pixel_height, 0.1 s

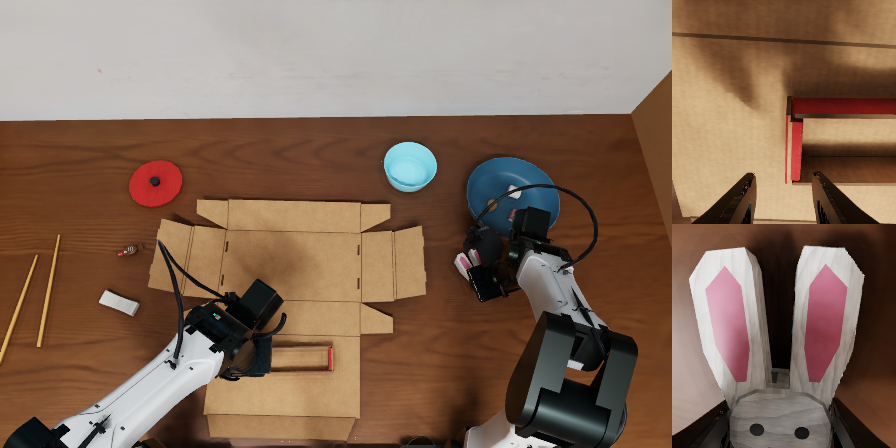R 310 871 259, -3 99 16, 94 -2 33, 43. L -151 842 98, 1 100 -3, 100 -1 3, 27. Camera 896, 1 91 41, 100 -1 0

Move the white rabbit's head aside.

R481284018500499503457 L250360057502500500501
